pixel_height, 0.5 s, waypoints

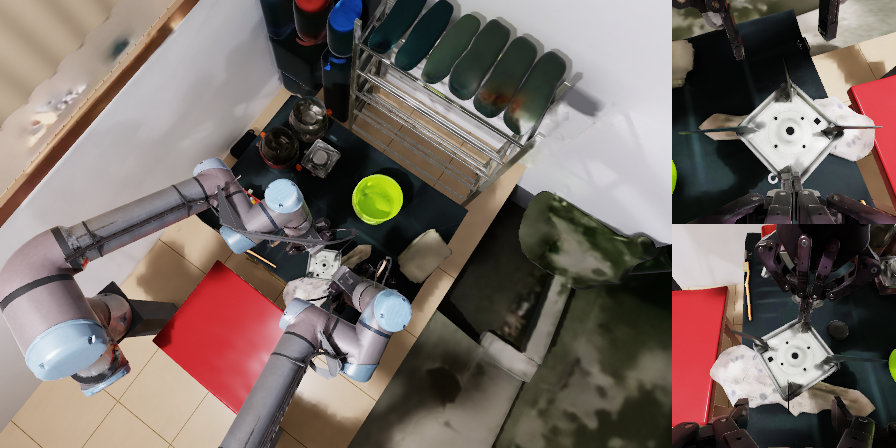R 14 1125 94, -33 91 26, 64 1 77, 75. L -70 1156 194, 15 97 -21, -81 0 -59, 3. Camera 1299, 0 98 22, 100 0 0

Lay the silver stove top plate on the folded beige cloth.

R338281145499501500453 L312247143500500500497
